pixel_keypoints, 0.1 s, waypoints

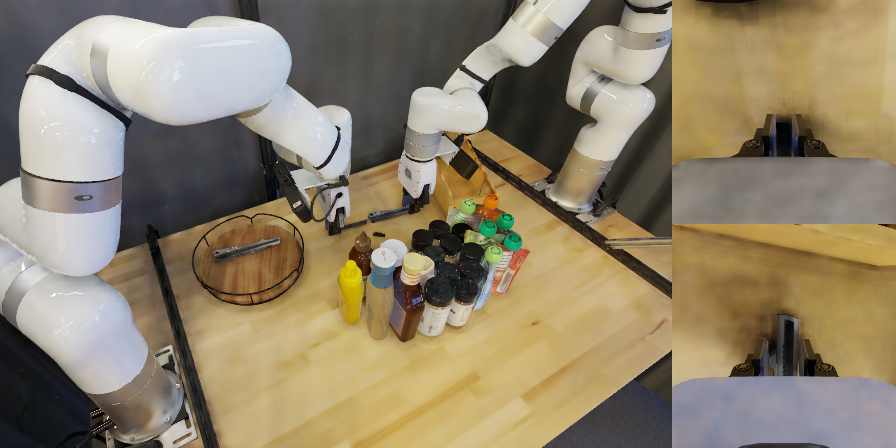R 194 -48 1014, 0 72 70, 37 65 -67, 25. L -7 9 952, 0 72 70, -36 -65 67, 13. Camera 690, 0 -72 -70

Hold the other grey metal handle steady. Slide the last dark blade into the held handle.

R581416500572469492577476508 L502446504500498502503508507
